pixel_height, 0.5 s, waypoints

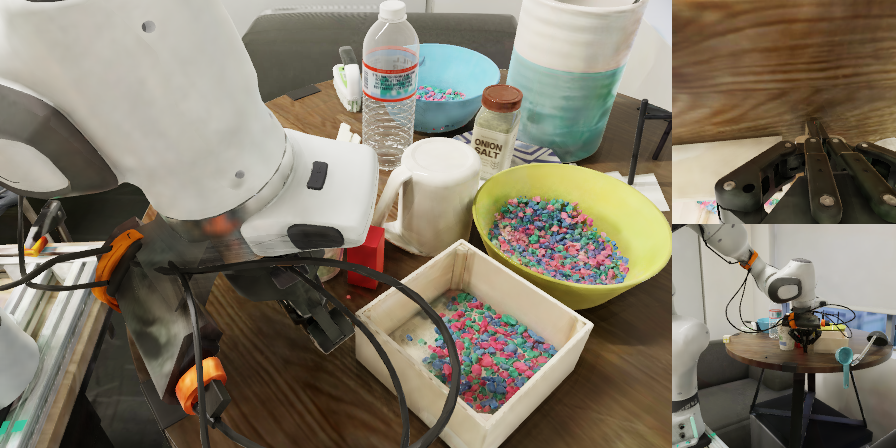R -23 390 299, 24 96 16, -56 0 83, 4. Camera 407, -2 66 75, 100 3 0

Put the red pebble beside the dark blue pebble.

R301317047500500501496
